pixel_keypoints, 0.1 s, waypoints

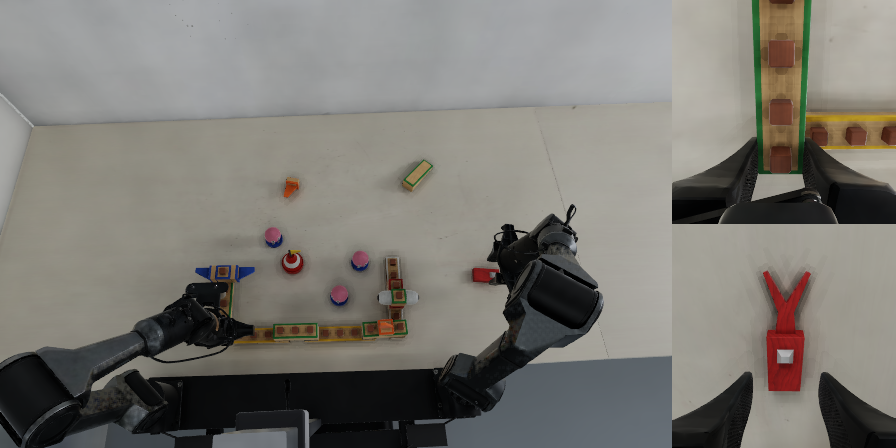R 364 107 1004, -17 38 91, -7 91 -40, 49. L -247 237 944, 0 35 94, 100 -1 0, 31. Camera 1013, 1 -40 -92

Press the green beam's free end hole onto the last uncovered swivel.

R687544499657546501659593498 L370659504389669503381669503
